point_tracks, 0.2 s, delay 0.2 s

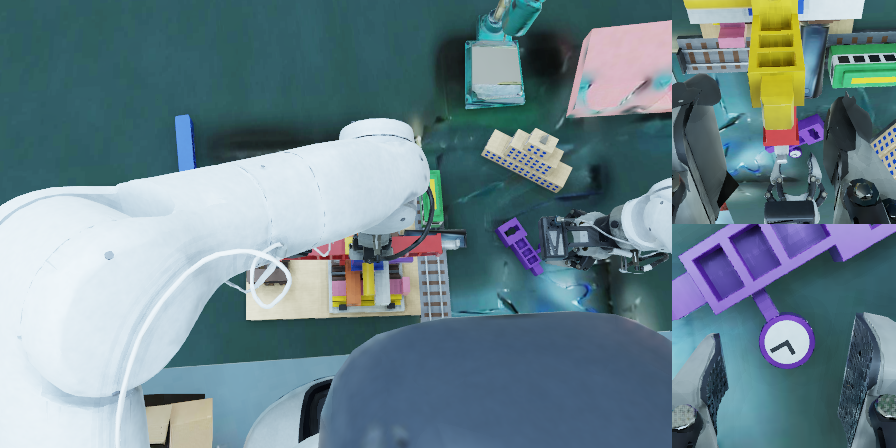R 386 41 1057, -50 22 84, -2 -97 24, 52. L 47 13 822, 2 24 97, -3 -97 24, 42. Camera 1050, 0 -26 -97
0: (608.3, 232.7, 0.957)
1: (551.6, 266.1, 1.048)
2: (547.2, 227.1, 1.066)
10: (373.8, 210.9, 0.706)
11: (368.8, 212.4, 0.830)
12: (370.6, 254.9, 0.815)

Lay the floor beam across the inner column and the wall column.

0: (630.4, 224.0, 0.918)
1: (571.6, 261.7, 1.010)
2: (563.4, 220.2, 1.026)
10: (373.9, 211.0, 0.706)
11: (368.8, 212.3, 0.830)
12: (370.6, 255.0, 0.815)
